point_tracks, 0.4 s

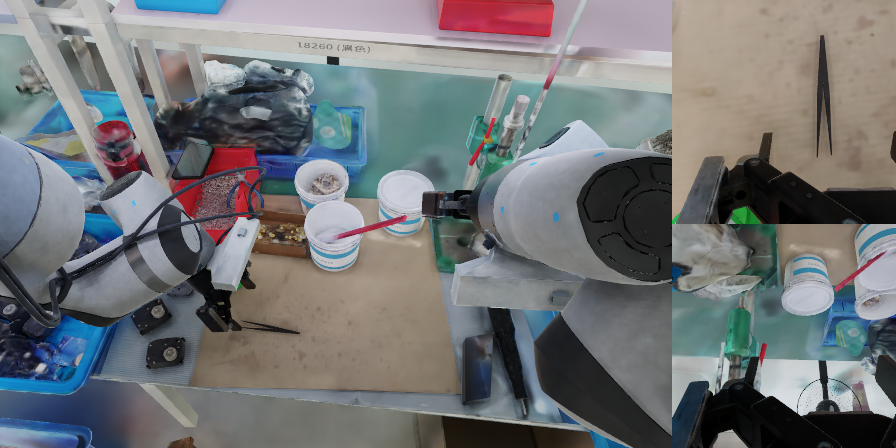R 185 -26 572, 4 -6 100, -100 -4 3, 88. L -177 165 819, 37 64 68, -16 76 -63, 88. Camera 811, 0 -63 -77
0: (504.0, 207.0, 0.452)
1: (512.0, 206.4, 0.570)
2: (432.0, 203.6, 0.573)
10: (210.6, 274.0, 0.738)
11: (237.1, 333.8, 0.785)
12: (253.4, 284.9, 0.853)

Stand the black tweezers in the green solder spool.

0: (503.2, 205.8, 0.453)
1: (511.6, 205.5, 0.571)
2: (431.7, 202.8, 0.574)
10: (210.7, 274.1, 0.738)
11: (237.0, 333.8, 0.785)
12: (253.4, 284.9, 0.853)
